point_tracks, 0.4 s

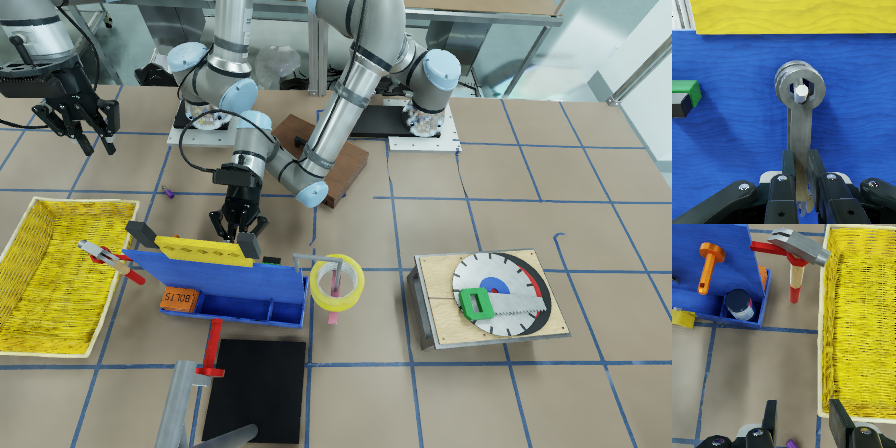R -471 -150 626, -2 75 66, -99 6 -9, 39. L -222 63 686, -11 98 -18, -99 -11 0, 12. Camera 813, 5 -48 -87
0: (65.8, 85.6, 0.547)
1: (114.7, 148.1, 0.629)
2: (82.9, 149.2, 0.623)
10: (242.9, 199.7, 0.707)
11: (226.6, 252.1, 0.686)
12: (241.4, 253.7, 0.686)

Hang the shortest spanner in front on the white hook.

0: (65.8, 85.6, 0.547)
1: (114.5, 148.0, 0.629)
2: (83.0, 149.2, 0.623)
10: (243.6, 203.4, 0.713)
11: (229.4, 255.4, 0.685)
12: (238.6, 256.4, 0.685)
